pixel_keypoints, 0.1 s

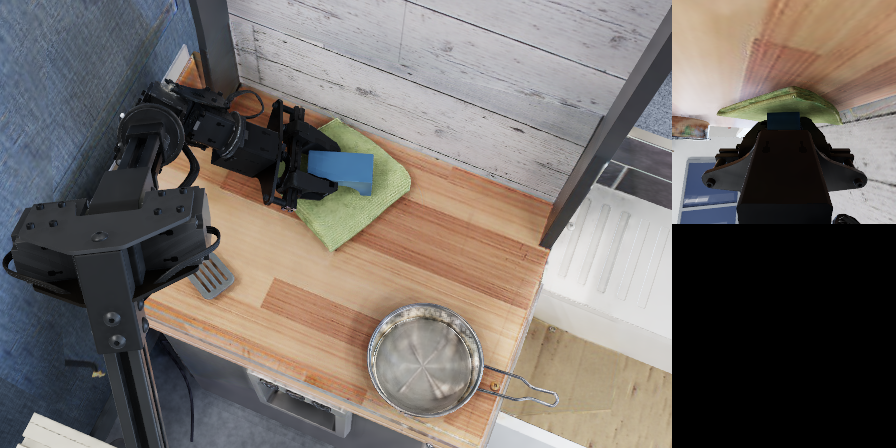R -15 -52 811, 81 26 52, 6 -93 38, 30. Camera 770, 0 -36 -93

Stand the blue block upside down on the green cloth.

R369354500482462497486369502
